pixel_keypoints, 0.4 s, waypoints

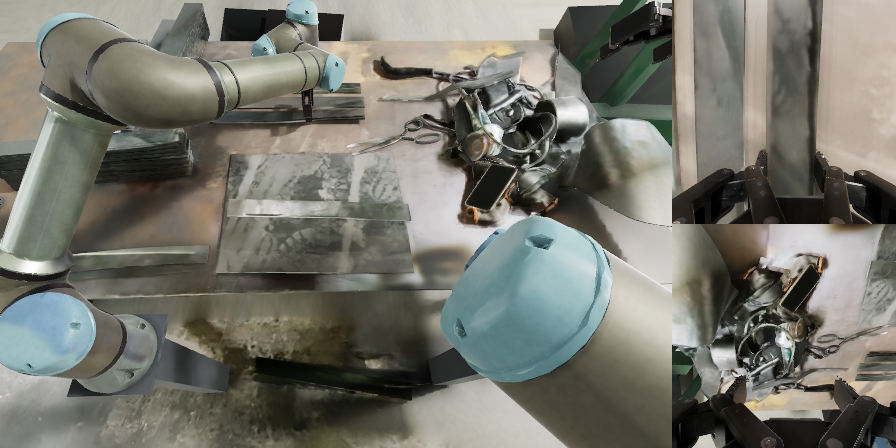R 481 -278 530, -4 2 100, -100 -1 -4, 88. L -88 -358 1045, -1 50 87, 3 86 -50, 49. Camera 747, 1 -50 -87

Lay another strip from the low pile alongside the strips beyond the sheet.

L471289503473351499473324506
